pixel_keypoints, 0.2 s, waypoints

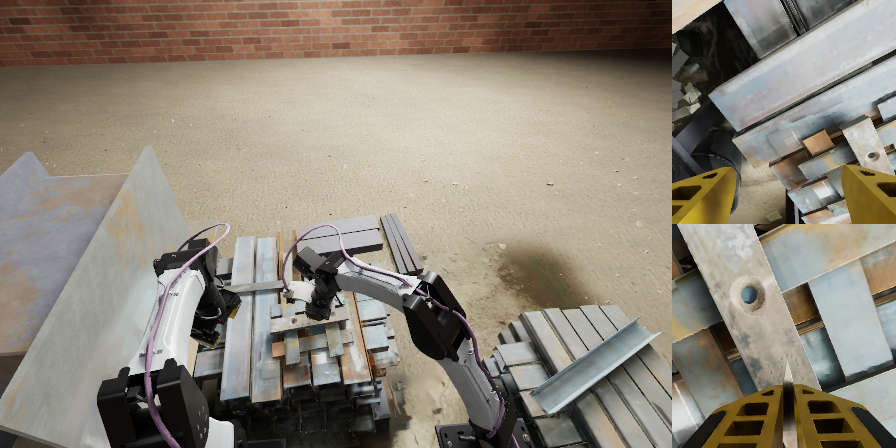R -61 253 874, -27 65 71, 18 -69 70, 5. L -267 243 724, 1 70 71, 33 -68 66, 59. Camera 858, -1 -70 -71

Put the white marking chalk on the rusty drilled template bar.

R488605497475638501477630494 L372614501398630503377678497
